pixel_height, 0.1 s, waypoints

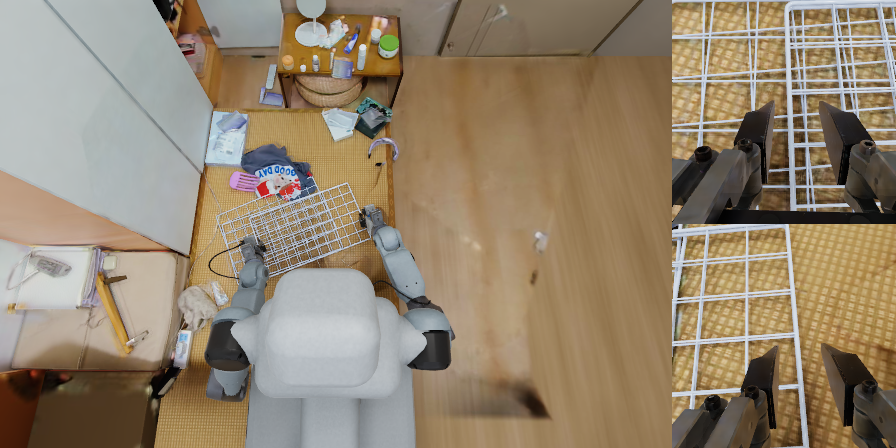R 118 1406 487, -23 75 62, 94 0 35, 29. L -360 1409 356, -21 76 62, 94 0 33, 29. Camera 1486, 0 96 29, 100 0 0

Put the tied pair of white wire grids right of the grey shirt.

R362211070498499499499 L254240069498497500499
